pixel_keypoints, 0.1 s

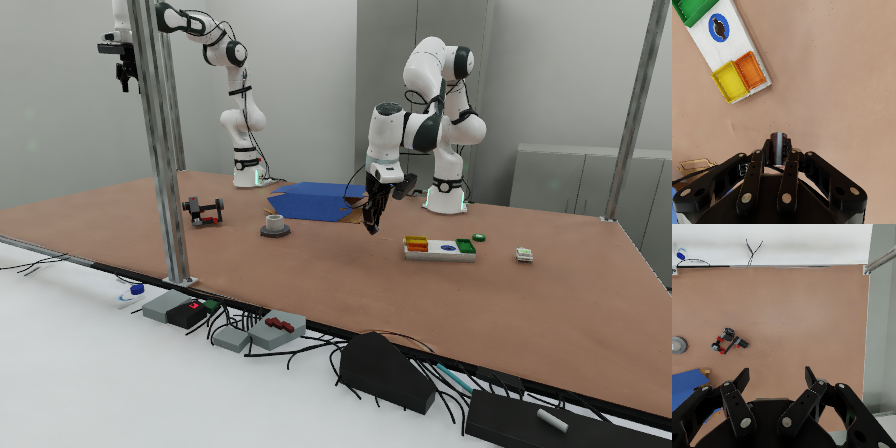R -778 -501 1503, -8 94 32, -89 -22 41, 89. L 112 3 1178, -6 85 52, -50 42 -76, 31. Camera 487, 0 -95 -32

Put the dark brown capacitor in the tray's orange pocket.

L547441514548499512550495493
